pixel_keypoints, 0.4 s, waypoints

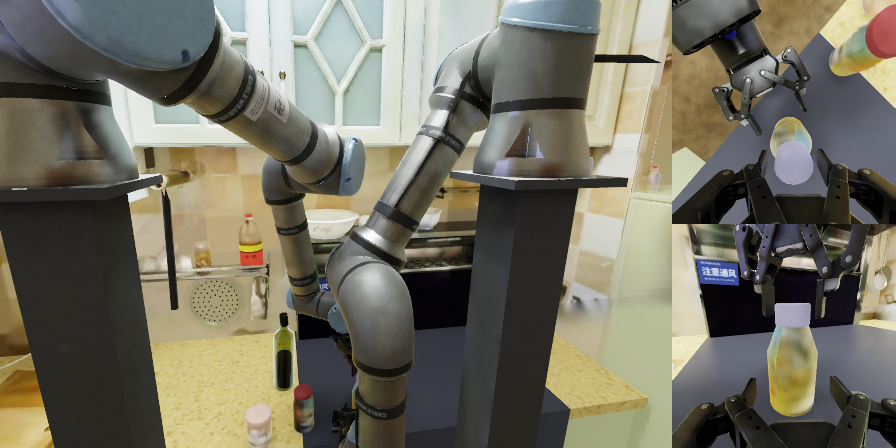R 76 553 982, 20 -10 98, 98 4 -19, 87. L 82 467 990, -1 97 23, -78 -15 61, 63. Camera 815, 0 -97 -23

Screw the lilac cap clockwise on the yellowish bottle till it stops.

R519828461505778467544787465 L528677500515719503539739497
